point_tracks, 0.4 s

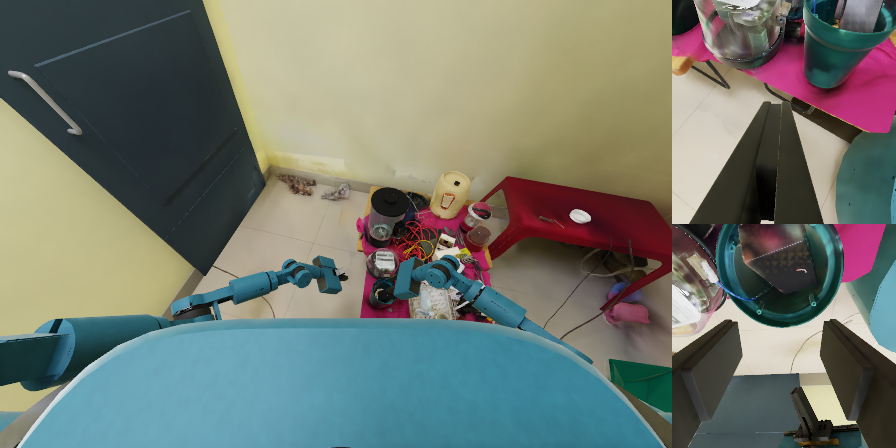R 223 247 920, -39 43 82, -35 75 -56, 46. L 36 233 971, 64 29 71, 27 78 -57, 0. Base. Camera 1095, 0 -60 -80
0: (410.3, 277.8, 0.822)
1: (392.6, 277.5, 0.939)
2: (389.1, 292.2, 0.901)
10: (325.6, 274.5, 0.886)
11: (345.1, 280.5, 0.966)
12: (343.8, 276.2, 0.977)
base: (0.000, 0.000, 0.000)

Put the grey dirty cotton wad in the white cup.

0: (412.1, 279.8, 0.819)
1: (394.4, 279.8, 0.934)
2: (390.8, 292.9, 0.901)
10: (326.2, 276.3, 0.886)
11: (345.8, 282.1, 0.964)
12: (344.4, 277.8, 0.976)
base: (0.000, 0.000, 0.001)
